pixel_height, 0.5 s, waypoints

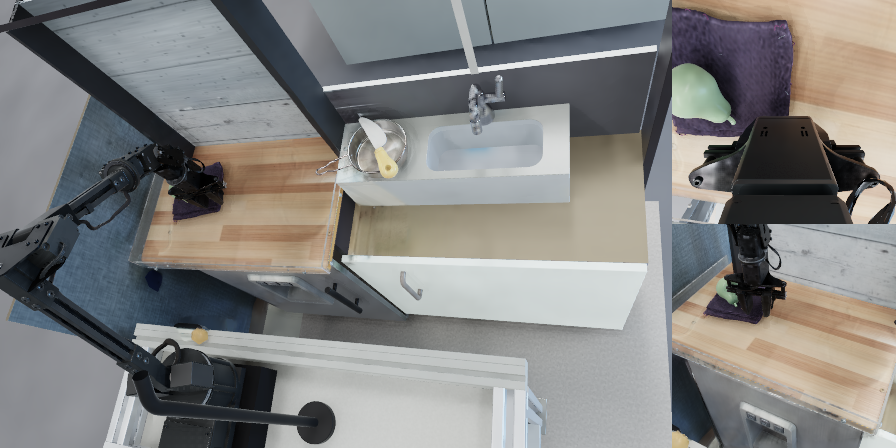R -522 668 404, -1 100 1, 100 1 6, 28. Camera 700, -36 85 40, 92 39 0

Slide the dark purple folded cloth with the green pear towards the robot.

R214201023499501500472
